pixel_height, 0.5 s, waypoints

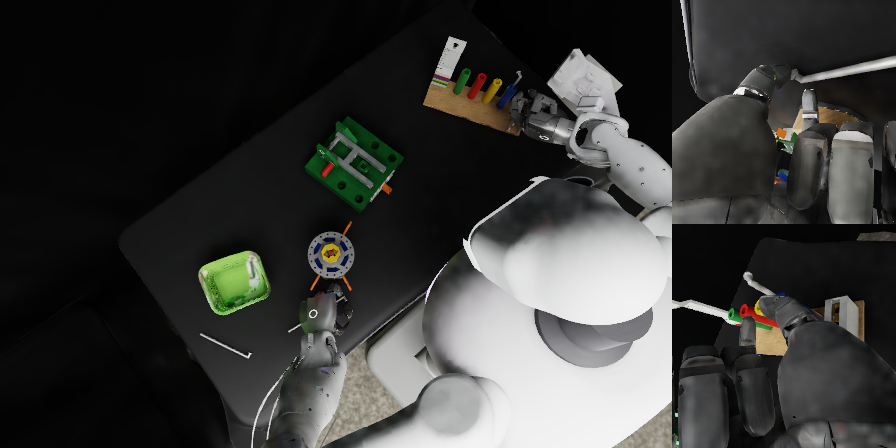R 458 1048 538, -18 19 96, 98 0 19, 14, tips -40 -84 193, -38 -105 192, -22 -78 94, -2 -80 88, 17 -86 79. L 9 1193 41, 34 92 22, -53 0 85, 22, tips -50 81 189, -50 113 190, -27 82 91, -7 83 86, 12 89 76. Camera 1208, -1 98 20, 100 1 0

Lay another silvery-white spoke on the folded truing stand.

R525094161500500500502t500500500i500501500 L344300008500500500499t500500500i500500500
